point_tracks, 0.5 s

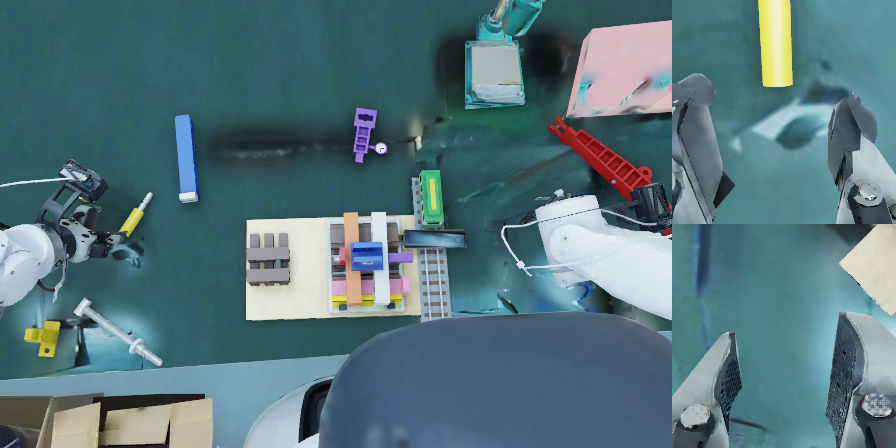R 418 13 972, 47 -3 88, 24 97 -9, 40. L -395 9 1007, 26 -19 95, 87 48 -14, 45. Camera 1050, 0 -26 -97
0: (580.6, 235.5, 0.866)
1: (582.5, 214.7, 0.974)
2: (592.6, 249.4, 0.969)
10: (57.8, 244.4, 0.894)
11: (122.6, 238.1, 1.003)
12: (91.7, 220.0, 1.012)

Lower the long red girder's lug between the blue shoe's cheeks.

0: (602.0, 235.1, 0.902)
1: (605.1, 205.1, 1.003)
2: (625.8, 234.4, 0.994)
10: (57.9, 244.6, 0.894)
11: (122.6, 238.3, 1.003)
12: (91.6, 220.1, 1.012)
